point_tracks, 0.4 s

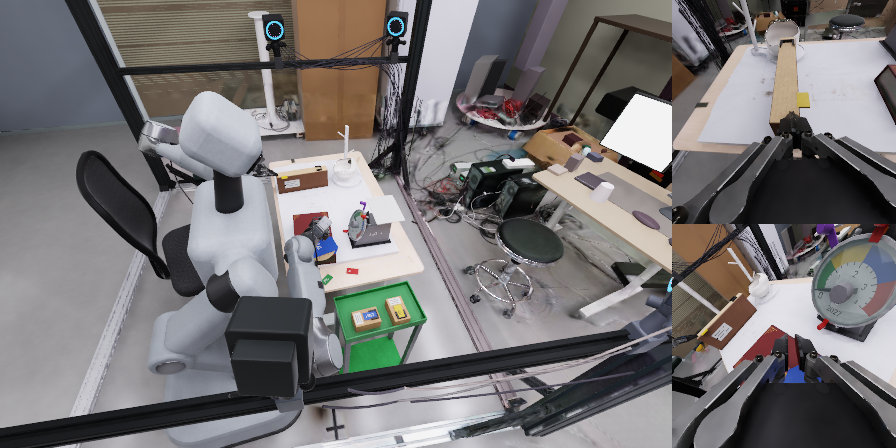R -38 -1 1320, 29 -26 92, 74 67 -4, 13. L -311 -256 1595, 74 23 63, 34 67 -66, 0. Camera 1070, 1 -71 -71
0: (317.5, 231.7, 1.210)
1: (324.4, 221.2, 1.321)
2: (330.0, 226.4, 1.319)
10: (255.8, 167.2, 1.519)
11: (277.0, 176.3, 1.588)
12: (276.2, 174.1, 1.601)

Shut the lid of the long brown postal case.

0: (317.5, 231.7, 1.210)
1: (324.3, 221.2, 1.321)
2: (330.1, 226.5, 1.320)
10: (256.2, 165.3, 1.515)
11: (277.7, 175.5, 1.578)
12: (276.4, 171.9, 1.600)
